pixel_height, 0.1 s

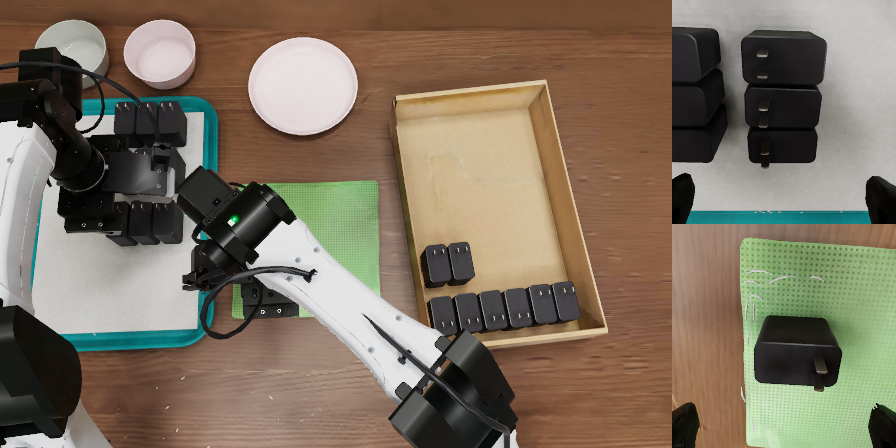R -78 761 149, 1 100 -1, -6 1 100, 82. L -298 735 251, -1 100 -1, 4 -1 -100, 82. Camera 877, 1 96 28, 100 -1 0

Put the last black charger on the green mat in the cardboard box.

R275273106501505499501 L115199142500500500501
